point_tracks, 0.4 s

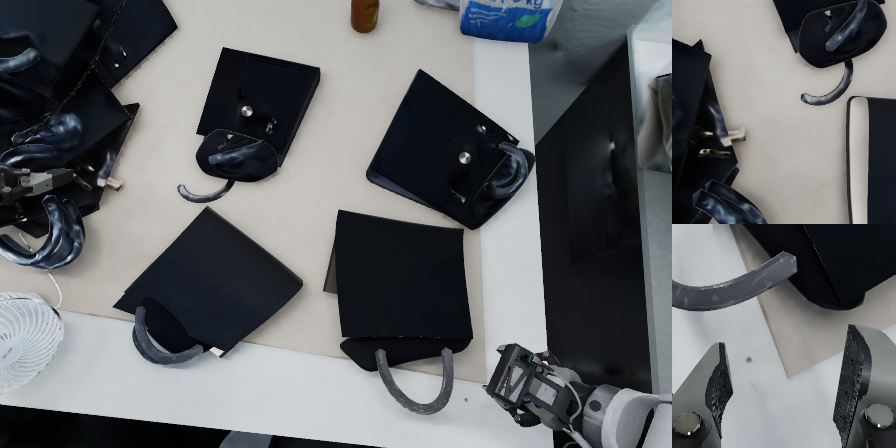R 235 217 703, -55 -8 83, 50 -83 25, 51. L -391 -101 622, 43 -51 75, 84 52 -14, 121. Camera 909, 0 -29 -96
0: (575.6, 404.5, 0.604)
1: (486.4, 394.2, 0.694)
2: (506.4, 350.6, 0.712)
10: (-62.8, 187.9, 0.533)
11: (76.2, 173.5, 0.613)
12: (-5.7, 120.0, 0.632)

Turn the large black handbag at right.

0: (541.4, 396.2, 0.600)
1: (465.7, 412.4, 0.687)
2: (475.7, 364.6, 0.715)
